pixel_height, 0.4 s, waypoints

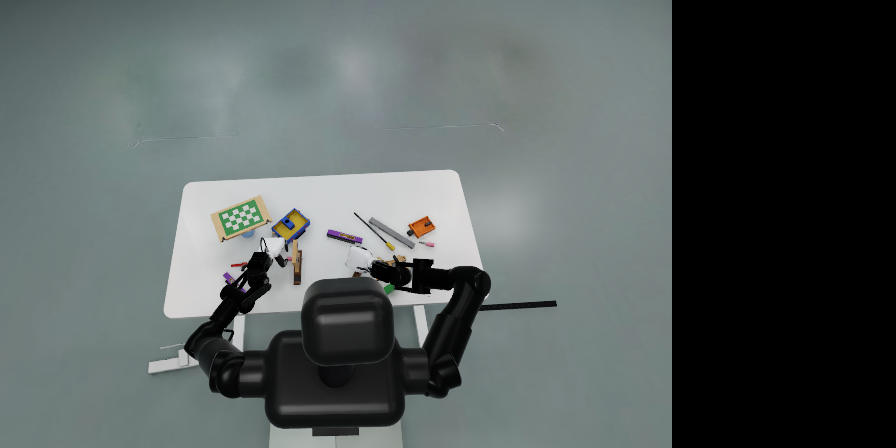R 86 1272 493, 0 100 -1, -89 0 45, 50, tips -45 113 187, -45 182 203, -49 123 148, -68 130 138, -88 137 128. L -186 1259 533, 51 86 3, -5 -1 100, 30, tips 36 111 189, 39 178 200, 43 125 148, 65 130 140, 85 134 133. Camera 1309, 0 88 47, 100 0 0

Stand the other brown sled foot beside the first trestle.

R360268016500500500497t500500500 L287255050500500500506t500501500i500500500
